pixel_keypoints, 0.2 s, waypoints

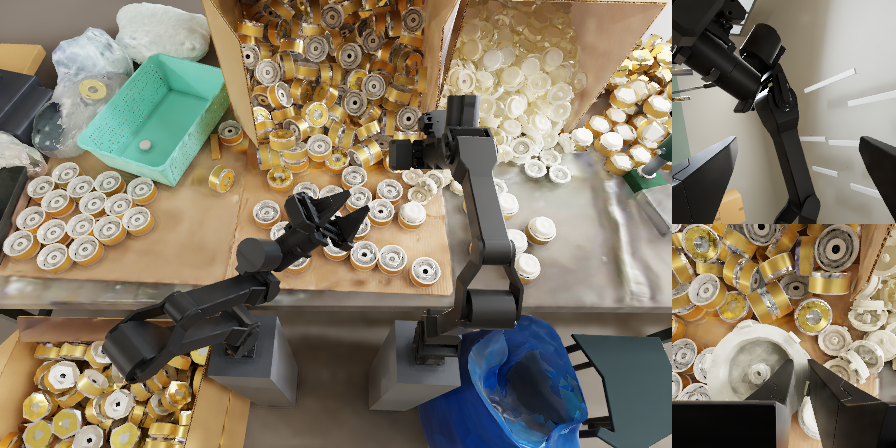R 183 -154 894, -23 -17 96, 97 -6 23, 7. L 33 -35 710, 80 -54 -26, -46 -27 -85, 78. Camera 940, 1 -48 -88

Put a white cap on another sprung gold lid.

R599410397560403403567412406 L466525499507458503528482497
